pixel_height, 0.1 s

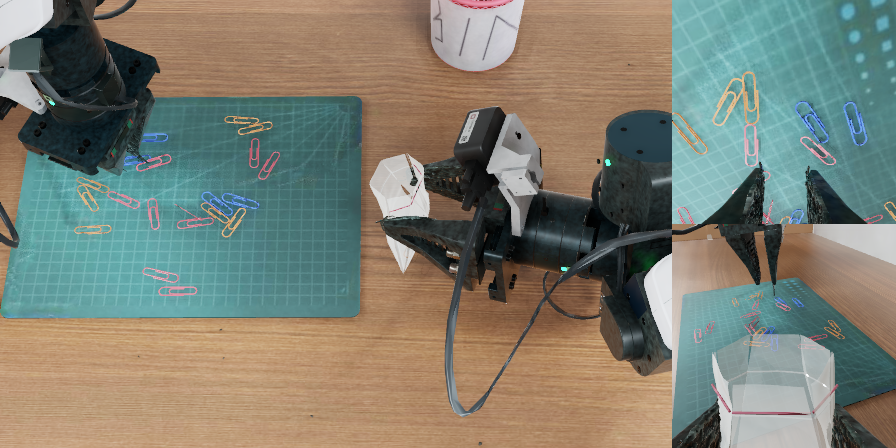R 36 646 389, -92 19 35, 36 3 93, 48. L -201 665 453, 3 100 9, 42 -10 90, 22. Camera 715, -3 87 50, 100 3 0

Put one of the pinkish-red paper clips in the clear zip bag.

R411204069500500500495 L116171040495500501499
